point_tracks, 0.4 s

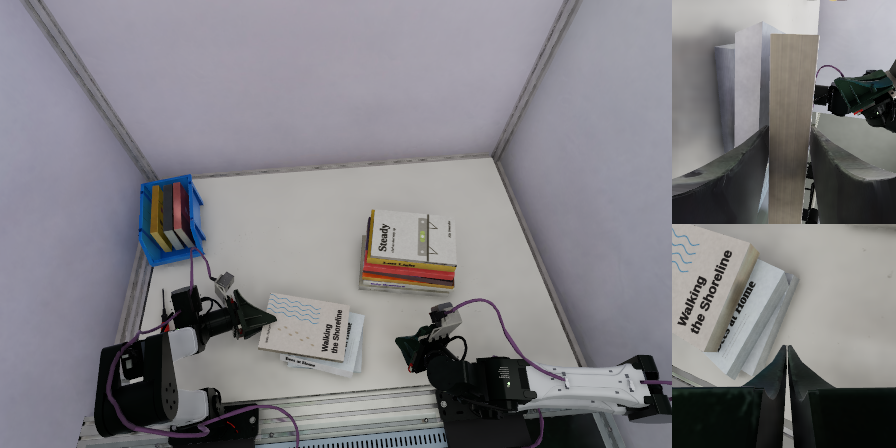R 147 263 851, -51 -42 75, 84 -3 55, 0. L -162 233 916, 88 -22 41, 25 -53 -81, 27. Camera 976, -2 -54 -84
0: (438.4, 378.2, 0.760)
1: (397.4, 340.7, 0.845)
2: (403.9, 338.9, 0.856)
10: (220.4, 336.0, 0.866)
11: (270.9, 315.9, 0.896)
12: (268.9, 322.0, 0.935)

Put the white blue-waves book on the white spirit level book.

0: (438.4, 377.9, 0.759)
1: (397.5, 340.2, 0.844)
2: (404.0, 338.4, 0.855)
10: (217.4, 335.9, 0.853)
11: (268.3, 316.8, 0.886)
12: (268.2, 319.4, 0.903)
